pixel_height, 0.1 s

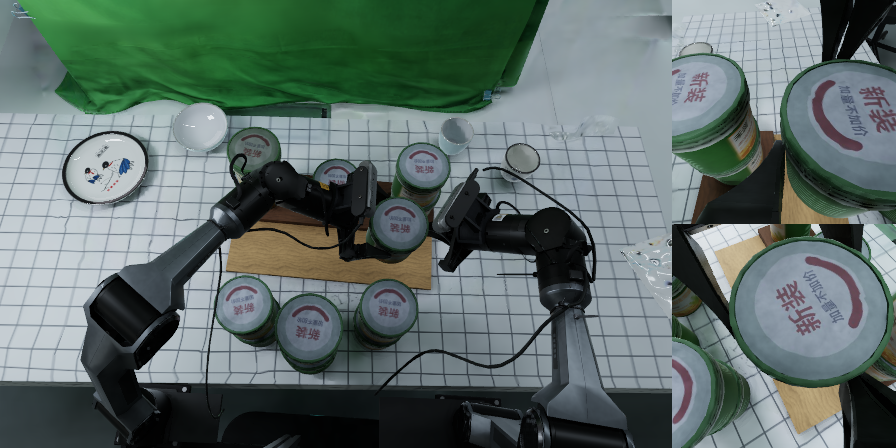R 179 727 286, -56 76 33, 52 1 85, 0. L 96 725 290, 82 56 -8, -11 2 -99, 92. Camera 938, 2 93 38, 100 -2 0

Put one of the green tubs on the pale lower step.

R434235178497495499500 L399231194501502495459
